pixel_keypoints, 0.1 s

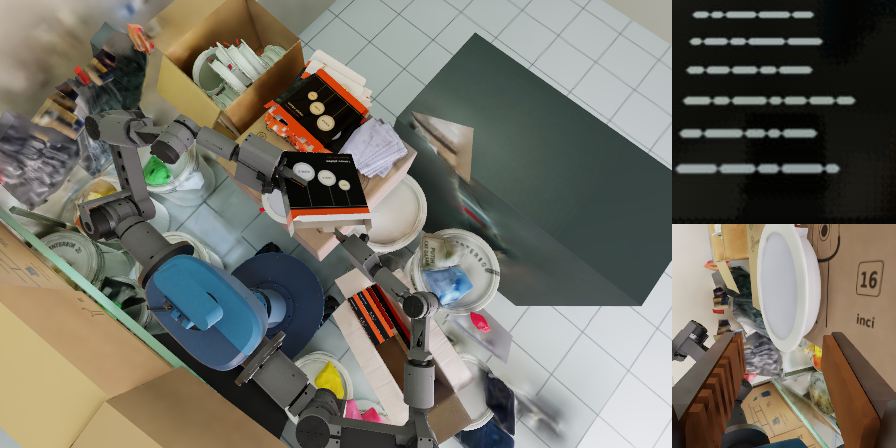R 7 33 1025, -62 -57 54, 28 49 83, 29. L -87 -85 856, 88 47 9, -34 49 80, 41. Camera 1113, 1 -22 -98

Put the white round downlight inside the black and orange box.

R527538520495498518501512523 L418409500461455494466437506
